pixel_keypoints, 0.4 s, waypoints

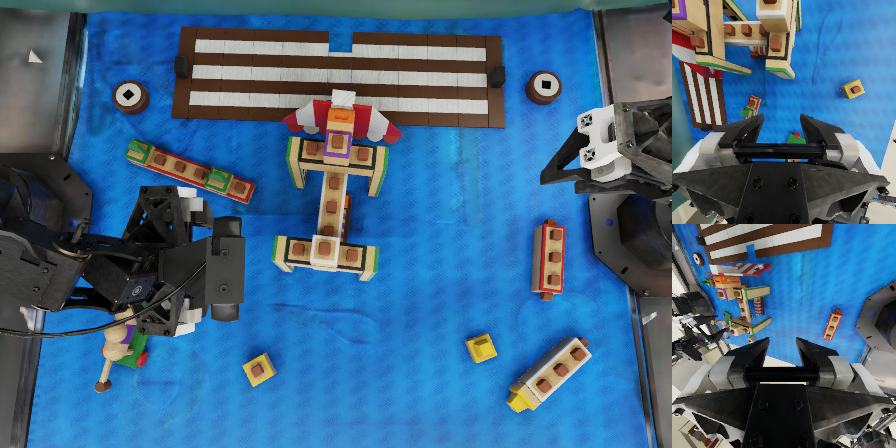R 237 -46 464, -45 17 88, 89 15 43, 45. L -152 37 553, 29 1 96, -2 100 0, 59. Camera 678, 0 -20 -98

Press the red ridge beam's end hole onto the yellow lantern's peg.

R865372500711422498757441502 L316397569367494541387400562
